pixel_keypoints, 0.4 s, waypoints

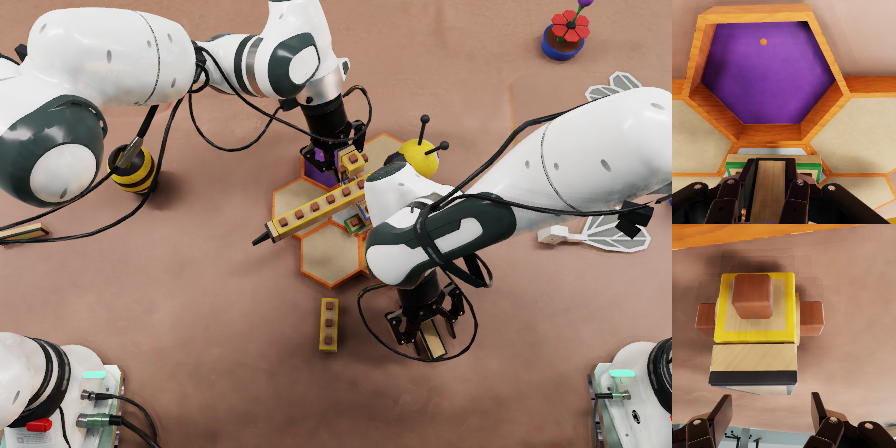R 180 217 993, 30 84 45, 91 -40 14, 69. L 16 -103 1083, 26 71 65, 87 -47 16, 31. Camera 1042, -2 -36 -93

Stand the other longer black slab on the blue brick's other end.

R586610507577701509623668509 L493349501513421499504427504
